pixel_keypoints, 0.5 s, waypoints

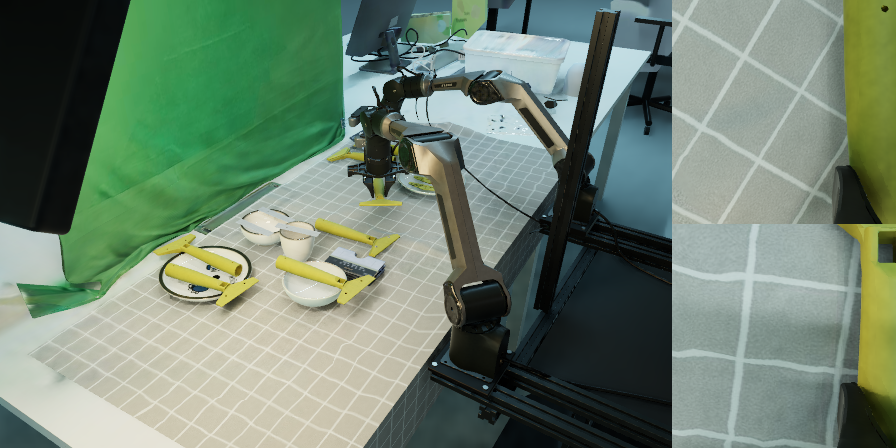R 100 -195 1732, -28 75 60, 41 -47 78, 26. L 105 -81 1475, 7 66 75, 100 -3 -6, 24. Camera 746, 0 -86 -52

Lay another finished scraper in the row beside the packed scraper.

R548346500533403503536395498 L529408502545457502532454509
